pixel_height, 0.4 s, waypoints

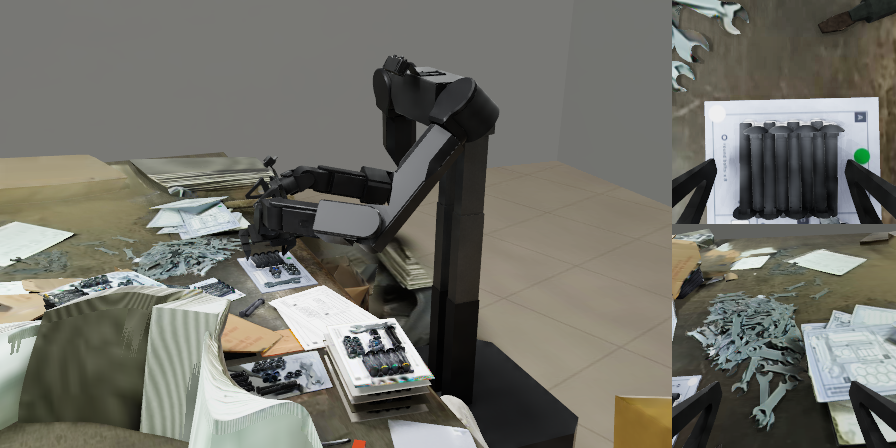R -245 688 2091, -89 33 -33, -34 3 94, 99. L -195 779 1893, -16 91 39, 94 1 35, 99. Camera 808, 0 34 94, 100 0 0

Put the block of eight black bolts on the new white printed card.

R253200120500500500500 L267256022500500498499
